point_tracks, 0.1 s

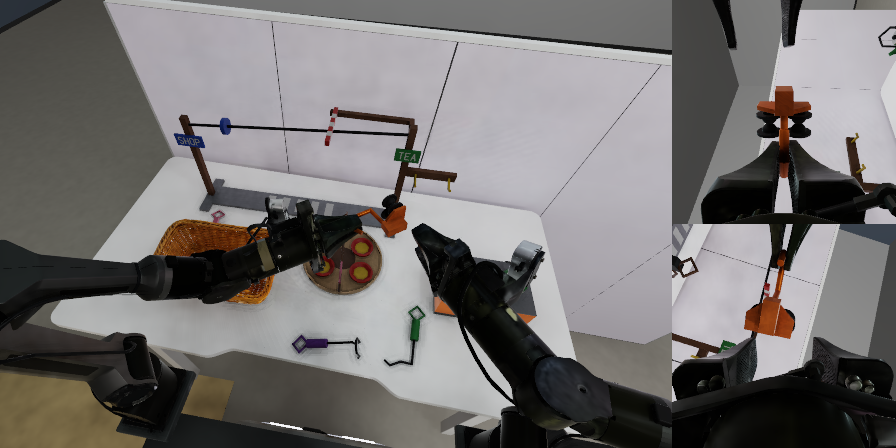R 126 26 477, -43 -66 62, -27 -56 -78, 45. L 27 0 530, 92 -34 19, 6 61 79, 6. Camera 758, 3 -62 -78
0: (483.3, 311.1, 0.402)
1: (425.7, 253.5, 0.502)
2: (422.9, 229.5, 0.451)
10: (281.2, 251.4, 0.507)
11: (353.3, 229.1, 0.541)
12: (353.0, 219.1, 0.520)

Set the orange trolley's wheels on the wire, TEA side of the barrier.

0: (481.4, 311.6, 0.397)
1: (423.3, 252.9, 0.496)
2: (422.9, 227.7, 0.446)
10: (285.6, 248.2, 0.510)
11: (357.9, 222.6, 0.532)
12: (356.7, 214.7, 0.517)
